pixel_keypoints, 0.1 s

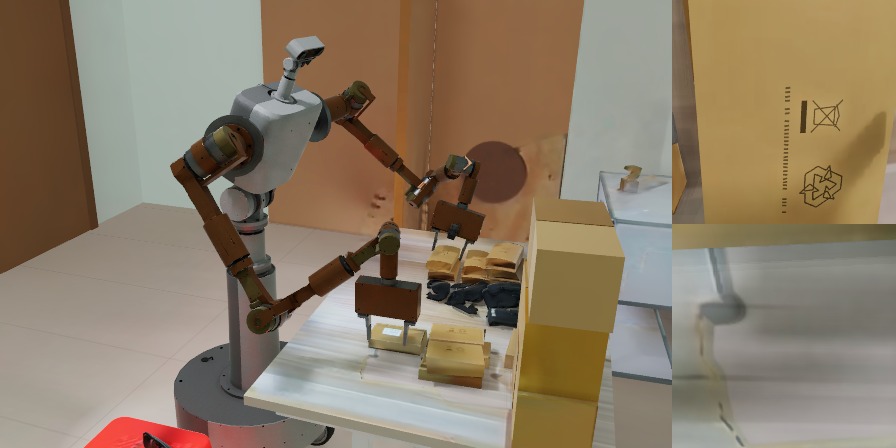R 127 283 1650, 0 94 34, 95 11 -30, 84. L 360 89 2131, -26 93 25, -91 -32 24, 83. Base. Camera 892, 0 -94 -34

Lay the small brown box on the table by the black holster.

R552604500530664501573673499 L622489500594533501627550500 B500500500
